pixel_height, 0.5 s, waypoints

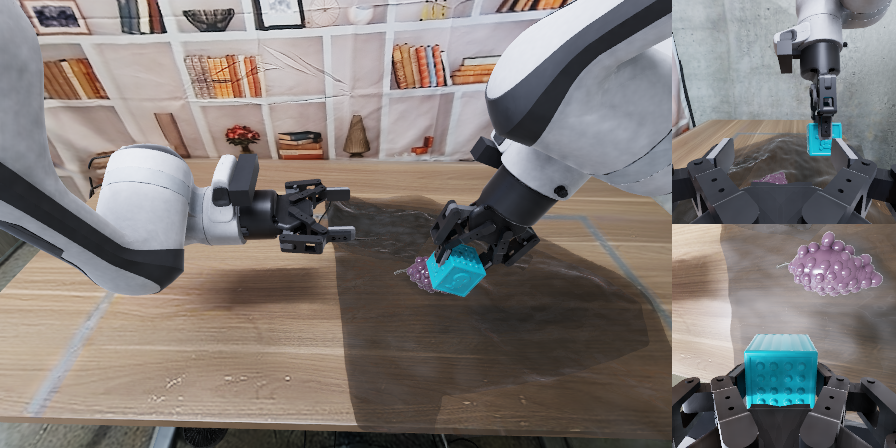R 178 370 348, -36 93 -1, 93 36 -1, 47. L 18 326 410, 100 0 5, 5 2 -100, 85. Camera 536, 0 65 76, 100 0 0

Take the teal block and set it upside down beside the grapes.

R454294111501496458460 L347215211498503499501
